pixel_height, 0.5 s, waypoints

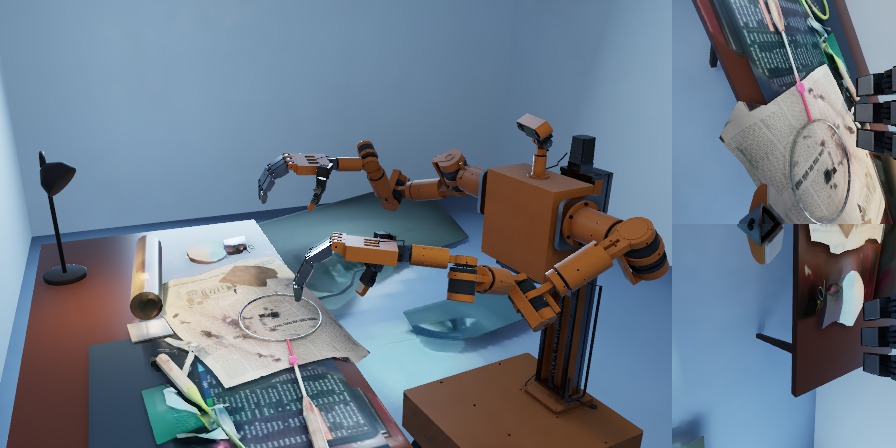R -132 717 2192, 2 100 -3, 81 -4 -59, 114, tips -129 -30 147, -226 -162 111, -203 -195 109, -175 -220 96. L 28 713 1458, 0 100 -1, -73 -1 -69, 115, tips -132 41 142, -208 171 111, -182 201 110, -152 224 100. Base. Head -17 35. Camera 858, 0 34 94, 100 0 0

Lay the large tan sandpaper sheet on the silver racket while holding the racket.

R299202141t500500500i501500501m500500500r500500500 L347292146500500500499t500500500i501499501m500500500r500500500 B522511512
